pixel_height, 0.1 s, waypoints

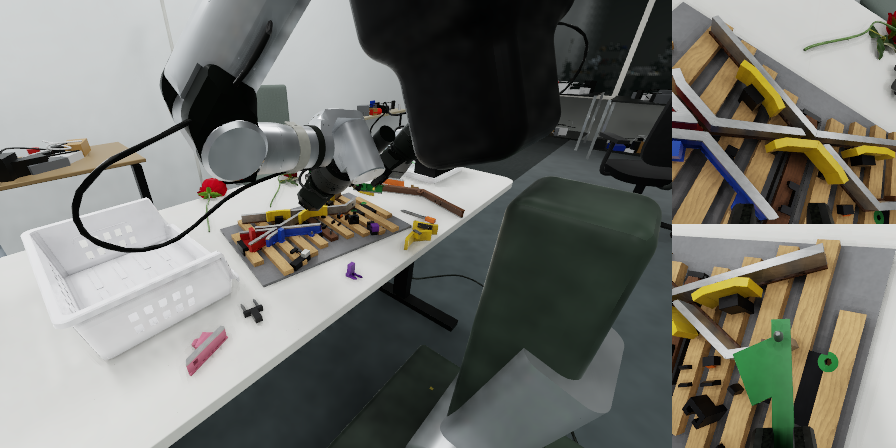R 122 344 886, -59 80 8, 55 33 77, 12. L -62 312 714, -41 68 61, 49 -40 78, 28. Camera 447, 0 48 88, 100 0 0

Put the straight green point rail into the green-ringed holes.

R373183110499499502488 L314192147502501491502
